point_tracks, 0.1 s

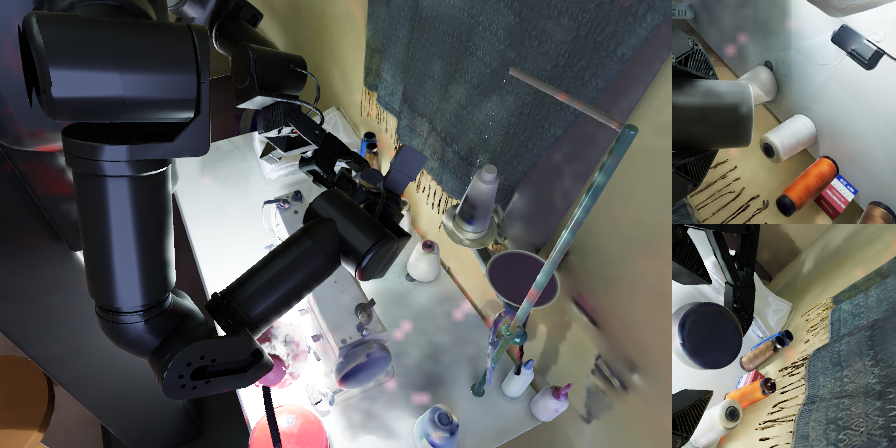R 64 -80 952, 0 -33 94, 85 49 17, 89. L 62 -70 990, 68 48 55, 34 -88 35, 59. Camera 910, 0 -66 -75
0: (371.1, 201.9, 0.839)
1: (344.5, 171.4, 0.943)
2: (389.4, 198.5, 0.962)
10: (325.7, 160.1, 0.924)
11: (370.6, 175.8, 1.004)
12: (359.0, 207.3, 0.976)

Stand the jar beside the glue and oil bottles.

0: (370.3, 201.1, 0.848)
1: (343.8, 171.2, 0.951)
2: (388.0, 197.9, 0.970)
10: (326.2, 159.7, 0.924)
11: (368.2, 183.4, 0.996)
12: (362.7, 198.6, 0.983)
